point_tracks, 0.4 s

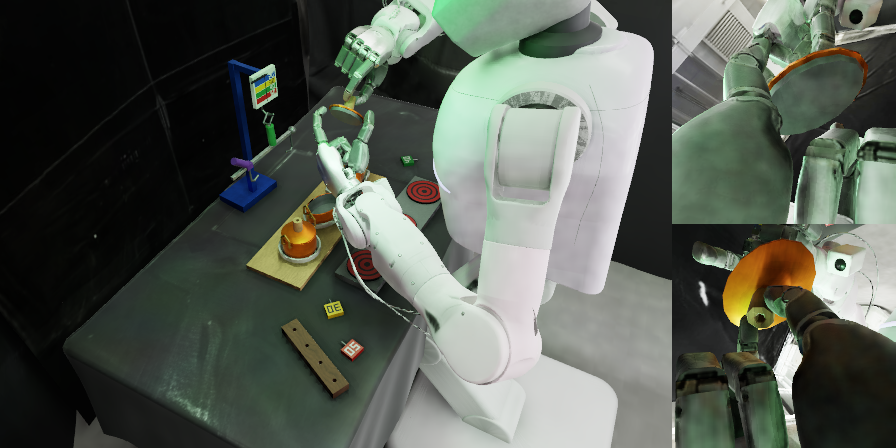R 29 -245 1022, -48 88 5, 43 18 88, 17, tips -42 -83 196, -40 -108 195, -24 -79 95, -4 -82 90, 15 -87 80. L 29 -211 1027, 35 -89 29, -87 -19 46, 88, tips -59 49 197, -59 153 196, -25 78 98, -4 80 93, 15 85 83. Camera 870, -2 -73 -68
0: (379.7, 45.7, 1.016)
1: (346.7, 96.3, 1.006)
2: (354.4, 103.7, 1.039)
3: (-0.042, -0.083, 0.196)
4: (-0.040, -0.108, 0.195)
5: (-0.024, -0.079, 0.095)
6: (-0.004, -0.082, 0.090)
7: (0.015, -0.087, 0.080)
10: (329.2, 169.7, 0.993)
11: (327.1, 115.2, 1.052)
12: (374.8, 120.2, 1.003)
13: (-0.059, 0.049, 0.197)
14: (-0.059, 0.153, 0.196)
15: (-0.025, 0.078, 0.098)
16: (-0.004, 0.080, 0.093)
17: (0.015, 0.085, 0.083)

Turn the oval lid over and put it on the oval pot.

0: (381.7, 39.5, 1.017)
1: (350.5, 91.7, 1.014)
2: (354.6, 95.8, 1.032)
6: (-0.004, -0.081, 0.090)
10: (329.3, 169.6, 0.992)
11: (326.6, 115.1, 1.053)
12: (375.4, 120.2, 1.002)
14: (-0.059, 0.153, 0.197)
